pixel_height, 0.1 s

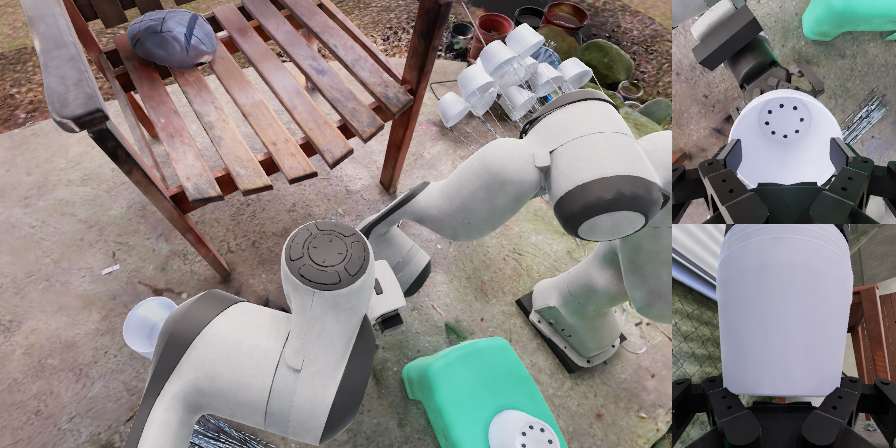R -20 691 100, -51 -49 -71, -82 2 58, 61. L -6 603 123, 0 100 0, 34 0 -94, 79. Camera 969, 0 88 48, 100 0 0

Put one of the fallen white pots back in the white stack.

R324360277500500500501 L332337366501500499501
